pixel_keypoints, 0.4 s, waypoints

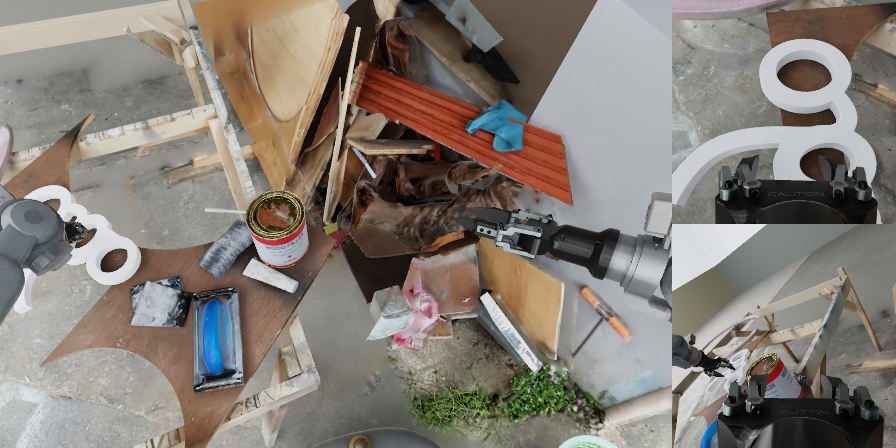R 203 -13 644, -81 -28 51, 58 -27 77, 60. L -550 51 857, -39 13 91, 64 -67 37, 68. Camera 798, 0 -49 -87

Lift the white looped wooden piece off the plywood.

R716523500622498497642477502 L220533515250520511215562514
